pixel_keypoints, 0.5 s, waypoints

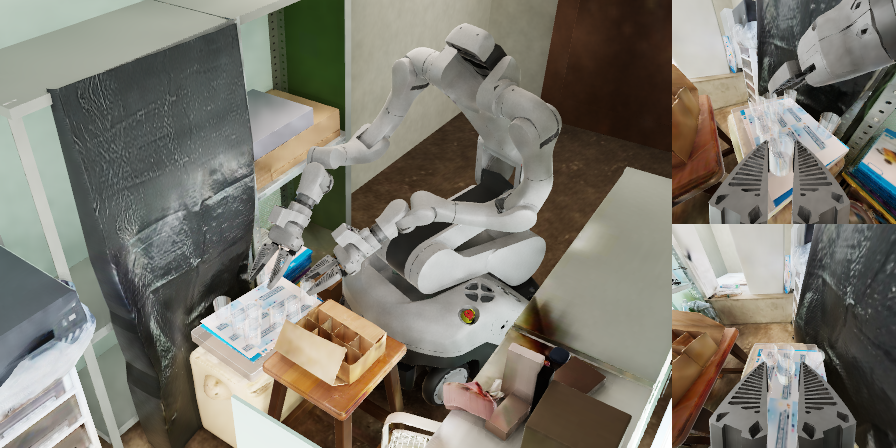R -208 157 1918, -46 87 -18, -79 -31 52, 57. L -79 178 1981, -79 60 9, -33 -54 77, 44. Camera 1272, 0 -83 -56

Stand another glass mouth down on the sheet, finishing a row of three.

R446528501437592501415575502 L506555500471584498475600502
